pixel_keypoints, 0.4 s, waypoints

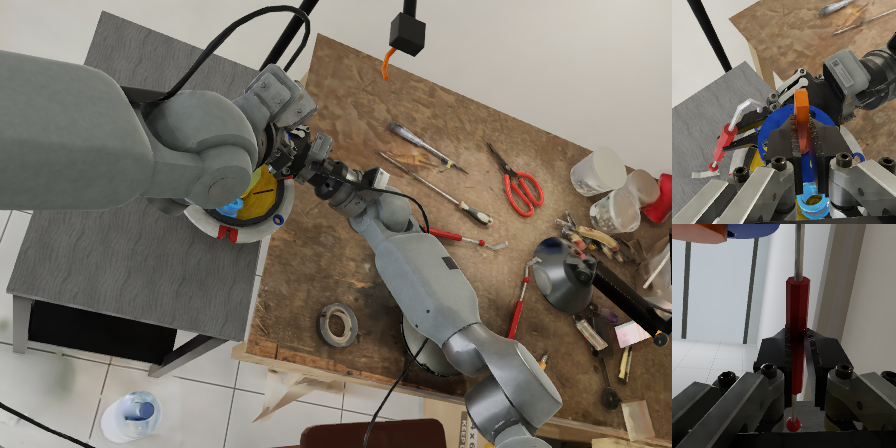R -146 -161 883, -75 -50 -42, 37 -86 36, 12. L -76 -122 809, 11 -18 98, 66 75 6, 6. Camera 926, 44 -32 -84

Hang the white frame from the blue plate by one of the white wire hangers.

R459411490391351492398335487 L422369500448372500438355500
